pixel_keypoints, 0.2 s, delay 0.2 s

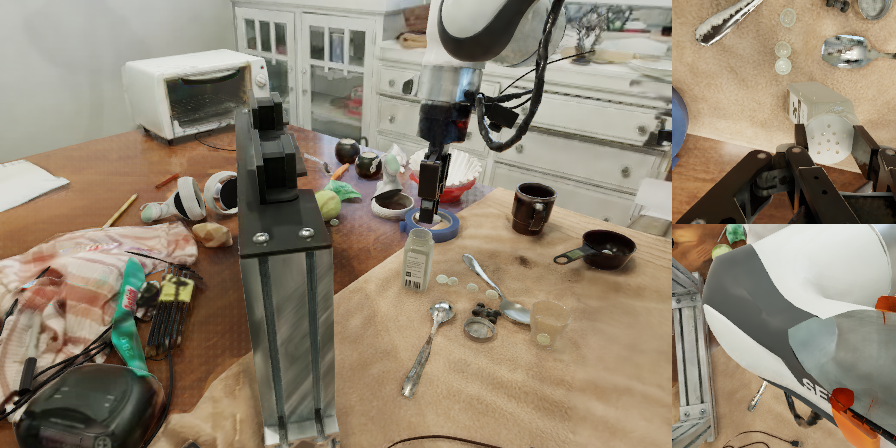R 146 -17 701, -9 95 30, -36 24 -90, 38. Camera 474, 0 -86 -51

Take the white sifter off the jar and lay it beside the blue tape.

R621412571610504574613512627
